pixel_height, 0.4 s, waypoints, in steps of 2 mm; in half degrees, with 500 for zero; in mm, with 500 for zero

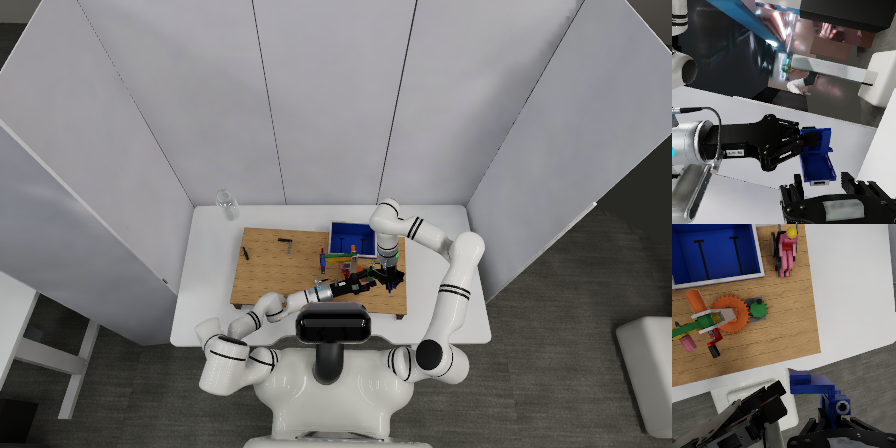R 191 1179 434, 14 96 -24, 96 -19 -19, 7. L 136 1201 465, 96 -6 29, 13 96 -24, 51. Camera 1510, 2 87 48, 100 -2 0

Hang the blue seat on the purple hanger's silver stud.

R389286166501502501493 L381276155500500500501
